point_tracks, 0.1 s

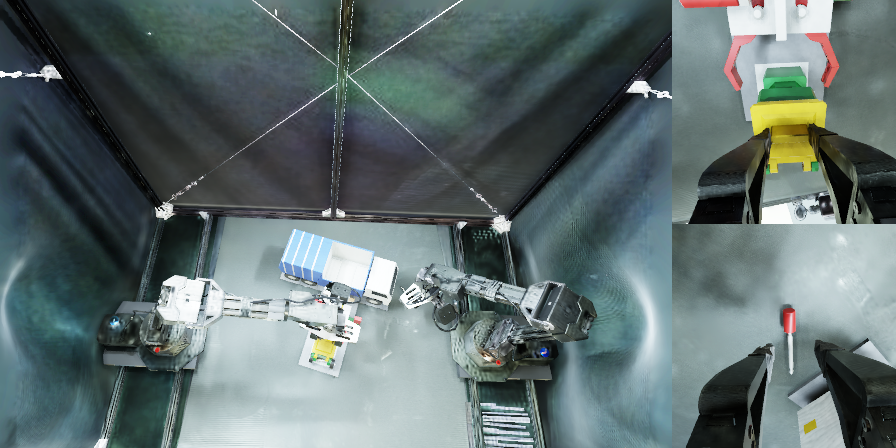R 251 232 1230, -1 48 88, -85 45 -26, 30. L -25 313 1089, -4 45 89, 96 26 -9, 30. Camera 1257, 3 -44 -90
0: (425.1, 285.6, 1.125)
1: (423.6, 295.0, 1.236)
2: (410.6, 303.1, 1.224)
10: (327.7, 329.1, 0.982)
11: (335.6, 341.1, 1.087)
12: (318.2, 335.8, 1.092)

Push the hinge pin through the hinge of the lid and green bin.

0: (426.0, 287.2, 1.125)
1: (424.7, 296.7, 1.236)
2: (412.0, 304.8, 1.223)
10: (327.7, 329.1, 0.982)
11: (330.4, 339.5, 1.088)
12: (323.3, 337.4, 1.090)
